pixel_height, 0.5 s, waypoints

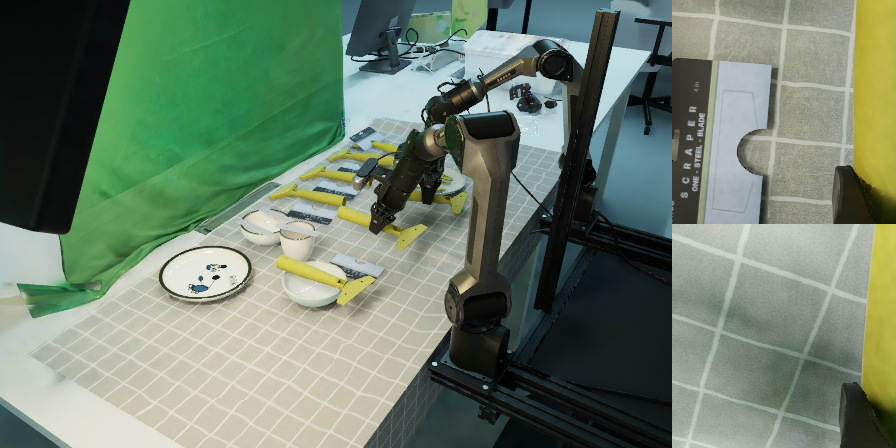R 222 703 1301, -4 100 0, 22 0 97, 24. L 89 673 1118, -34 91 23, 46 -5 89, 24. Camera 746, 0 52 86, 100 0 0

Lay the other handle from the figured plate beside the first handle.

R427198035500519500489 L379237039494497498489
